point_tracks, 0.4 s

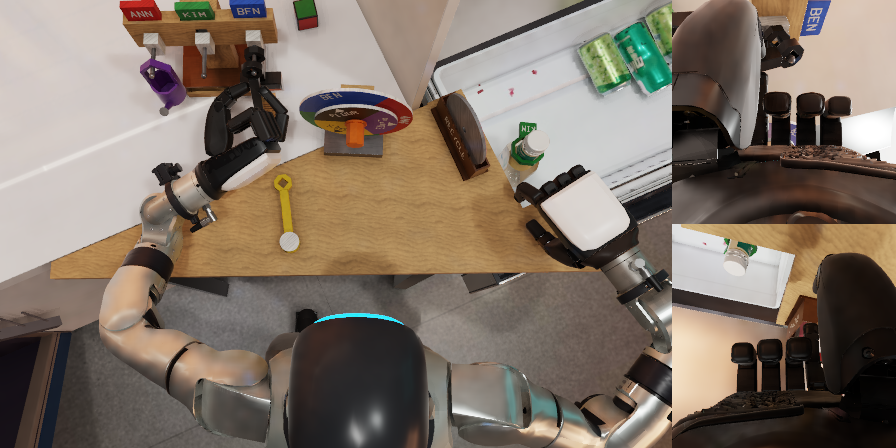R 283 -17 817, -57 -1 82, -48 -80 -35, 36, tips -65 74 187, -70 128 192, -56 85 122, -74 95 116, -93 101 109. L -116 -194 794, 22 -97 14, -97 -20 13, 15, tips -24 -78 193, -25 -114 197, -29 -83 134, -49 -87 131, -70 -93 128. Camera 878, 0 -18 -98
0: (606.2, 211.7, 0.718)
1: (534.2, 227.4, 0.827)
2: (520.4, 196.7, 0.807)
3: (-0.065, 0.074, 0.187)
4: (-0.070, 0.128, 0.192)
5: (-0.056, 0.085, 0.122)
6: (-0.074, 0.095, 0.116)
7: (-0.093, 0.101, 0.109)
10: (234.7, 168.7, 0.777)
11: (243.6, 87.1, 0.796)
12: (266.7, 91.2, 0.791)
13: (-0.024, -0.078, 0.193)
14: (-0.025, -0.114, 0.197)
15: (-0.029, -0.083, 0.134)
16: (-0.049, -0.087, 0.131)
17: (-0.070, -0.093, 0.128)

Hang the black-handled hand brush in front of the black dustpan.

0: (606.1, 211.7, 0.719)
1: (534.1, 227.5, 0.827)
2: (520.3, 196.7, 0.807)
3: (-0.065, 0.075, 0.187)
10: (235.0, 165.3, 0.779)
11: (248.9, 85.2, 0.798)
12: (262.0, 87.5, 0.796)
14: (-0.025, -0.115, 0.198)
